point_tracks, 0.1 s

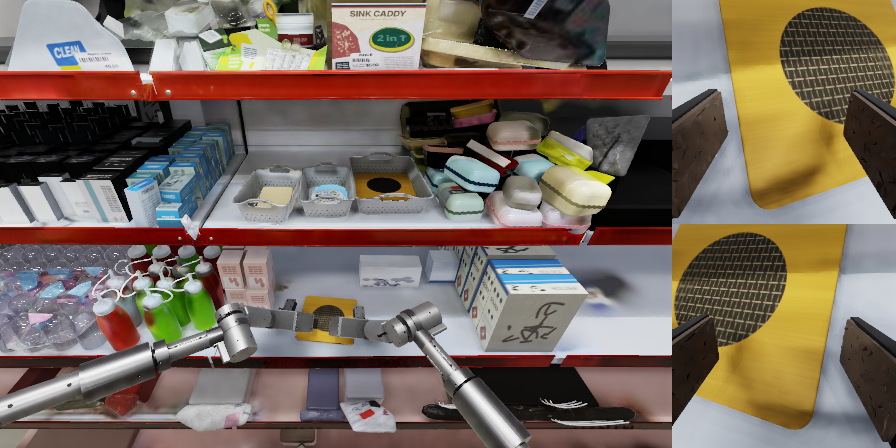R 33 283 873, -27 27 92, 96 17 23, 65. L -90 273 886, 42 32 85, 90 -5 -42, 60. Base. Camera 746, 0 -83 -55
0: (363.5, 329.2, 0.762)
1: (333.2, 326.1, 0.863)
2: (362.7, 329.0, 0.883)
10: (279.0, 319.9, 0.784)
11: (316.3, 323.9, 0.869)
12: (291.4, 321.5, 0.903)
base: (0.000, 0.000, 0.000)

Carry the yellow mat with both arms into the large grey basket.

0: (363.2, 329.2, 0.764)
1: (336.5, 326.3, 0.868)
2: (359.0, 328.5, 0.883)
10: (279.5, 320.5, 0.786)
11: (314.2, 324.1, 0.874)
12: (294.1, 322.0, 0.902)
